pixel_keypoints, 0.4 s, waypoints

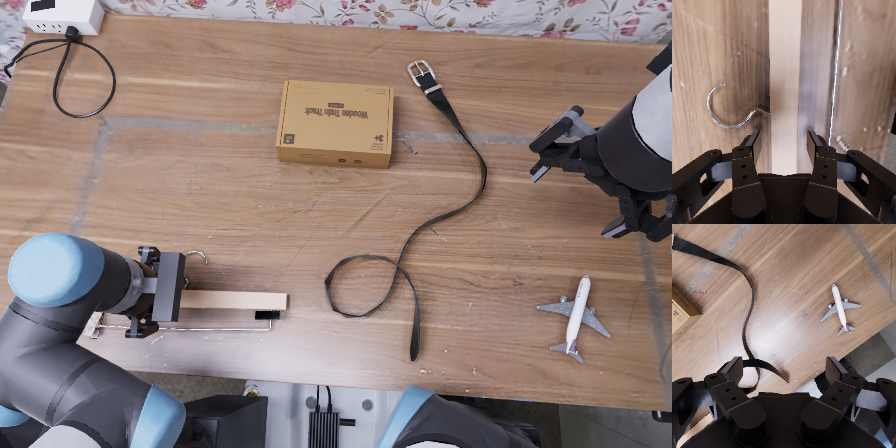R 259 -25 467, 0 32 95, 72 66 -23, 85. L -287 121 714, 0 27 96, -3 96 -27, 47. Camera 748, 0 -31 -95

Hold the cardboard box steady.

R731295659644352616710437619 L267541377313603394320533399
